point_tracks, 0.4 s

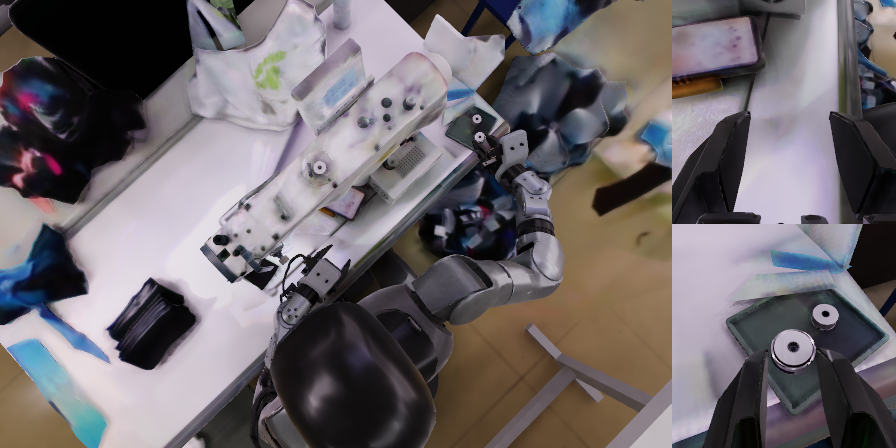R 334 -189 761, -35 -76 55, 92 -39 4, 25. L 5 70 725, 55 -61 56, 76 64 -4, 45. Camera 792, 0 -7 -100
0: (515.9, 177.2, 0.695)
1: (473.2, 145.2, 0.761)
2: (490.8, 137.8, 0.762)
10: (305.2, 296.9, 0.657)
11: (349.9, 265.9, 0.723)
12: (327.1, 246.5, 0.726)

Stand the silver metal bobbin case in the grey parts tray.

0: (507.9, 171.1, 0.717)
1: (468.2, 140.4, 0.784)
2: (482.9, 134.2, 0.785)
10: (305.1, 296.9, 0.657)
11: (349.9, 266.0, 0.723)
12: (326.8, 246.4, 0.726)
